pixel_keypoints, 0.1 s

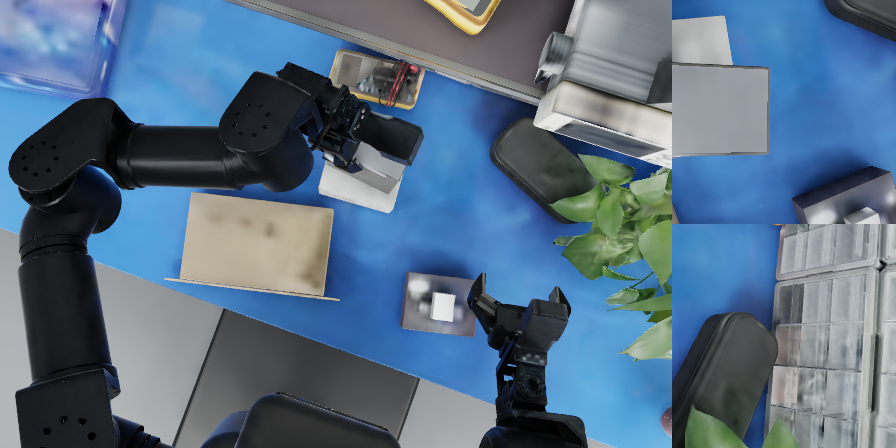R 282 83 1031, 16 -74 65, 98 19 -2, 107. L 35 -112 992, 30 21 93, -44 90 -6, 40. Camera 1279, 0 -6 -100

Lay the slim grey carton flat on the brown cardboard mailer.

L496350498515411499529370497
